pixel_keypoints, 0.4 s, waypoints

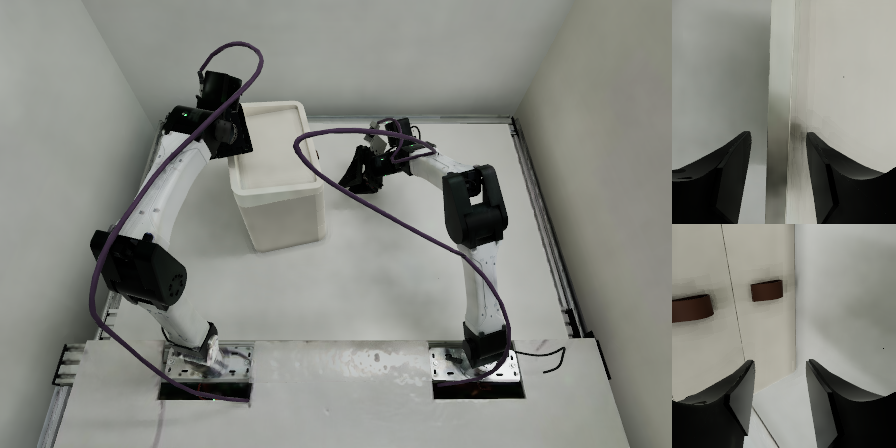R 29 -101 1061, -82 16 56, 58 31 76, 40. L -240 -170 883, -19 -20 96, 96 -24 14, 45. Camera 950, 0 -50 -87

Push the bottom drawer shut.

R565417477516426473529441481 L385380426407373436373382435
